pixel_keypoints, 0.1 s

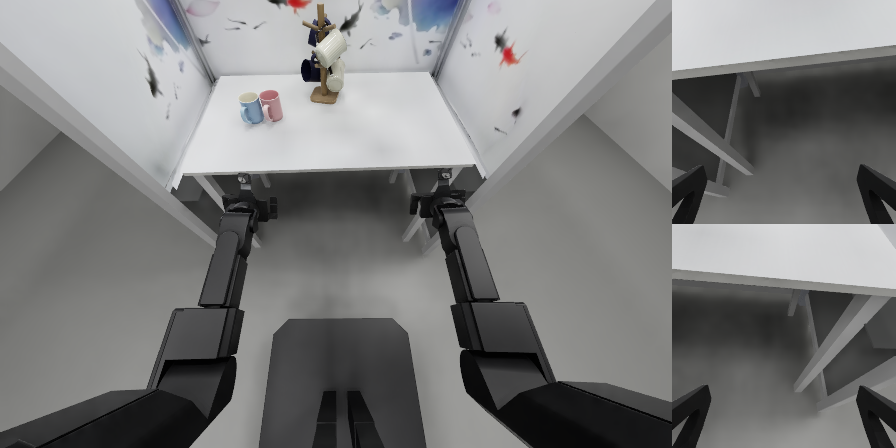R 296 -90 634, 9 -48 87, 99 -6 -13, 99. L -250 -78 634, -10 -47 88, 99 3 13, 99. Base. Camera 535, 0 -50 -87

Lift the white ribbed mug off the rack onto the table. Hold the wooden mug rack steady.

R608480495574458496613454496 L410487495441464497402461497
